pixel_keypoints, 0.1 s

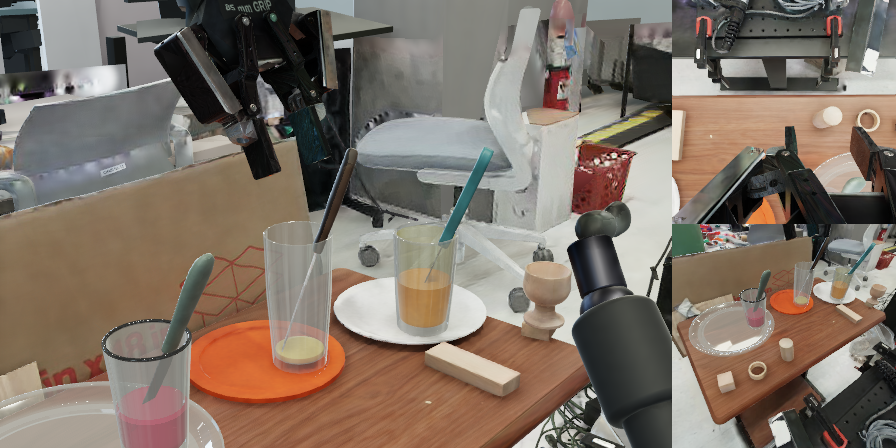R -31 -47 615, 34 94 3, -66 26 -71, 45. Camera 434, 0 -94 -35

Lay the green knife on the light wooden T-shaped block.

R340189535441407516379437522
